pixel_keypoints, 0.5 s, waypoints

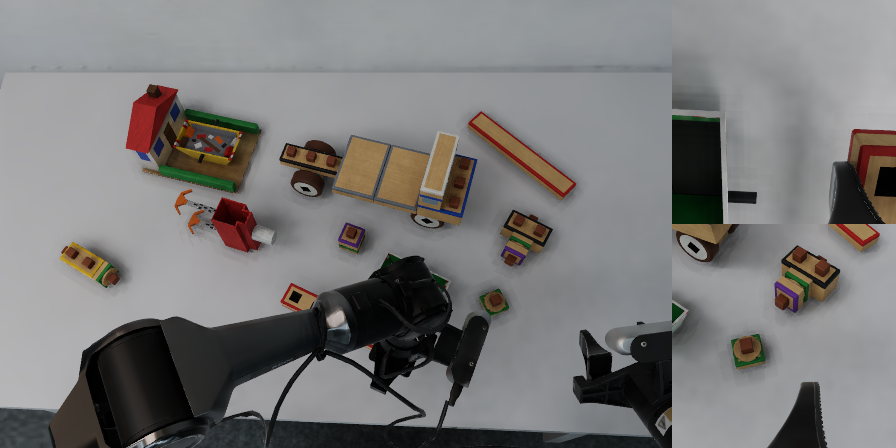R 311 127 672, -5 -42 90, 99 -14 -1, 57. L 83 162 787, 4 41 91, -43 83 -35, 31. Camera 849, -6 -41 -91

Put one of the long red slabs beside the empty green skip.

R837783500741676500813662500 L586676510574719515582700501
